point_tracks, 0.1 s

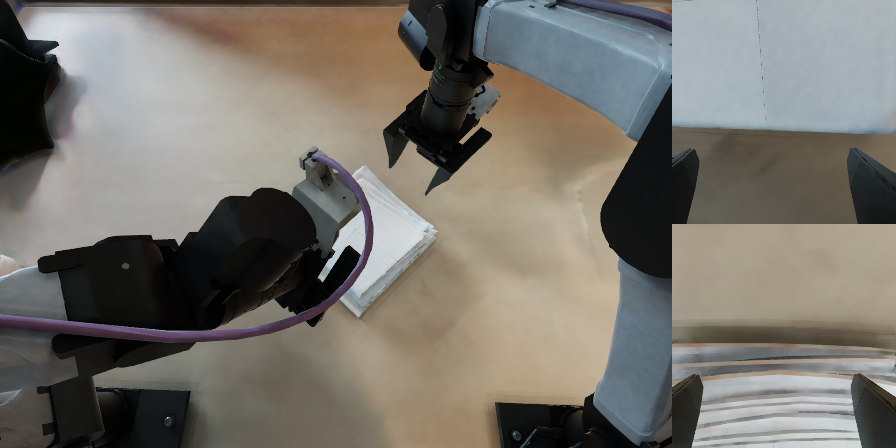R 123 -82 560, 2 44 90, 72 62 -32, 70. L -24 54 463, 52 -16 84, 72 61 -33, 70. Camera 547, -3 -42 -91
0: (429.9, 119.0, 0.451)
1: (391.6, 156.3, 0.574)
2: (436.6, 189.2, 0.545)
10: (250.8, 296.1, 0.362)
11: (342.3, 288.5, 0.448)
12: (293.9, 243.8, 0.477)

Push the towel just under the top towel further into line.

0: (425.1, 132.1, 0.457)
1: (388.1, 165.9, 0.579)
2: (432.4, 199.2, 0.550)
10: (257.8, 295.4, 0.390)
11: (339.6, 291.9, 0.479)
12: (294.4, 248.7, 0.508)
